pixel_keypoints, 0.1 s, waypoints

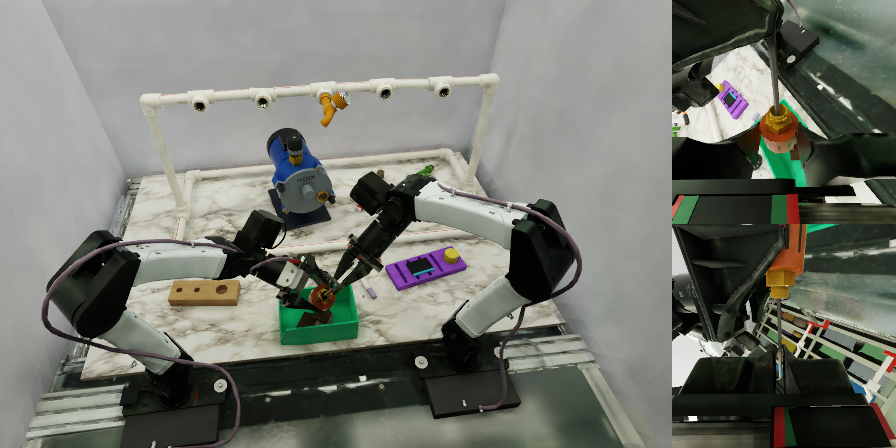R 2 117 816, -66 75 11, 75 66 -2, 5. L -31 156 911, 89 45 5, -41 85 -34, 52. Camera 886, 0 -72 -70

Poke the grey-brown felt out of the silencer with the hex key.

R538525532495588531502597531 L436573501483619509489600494
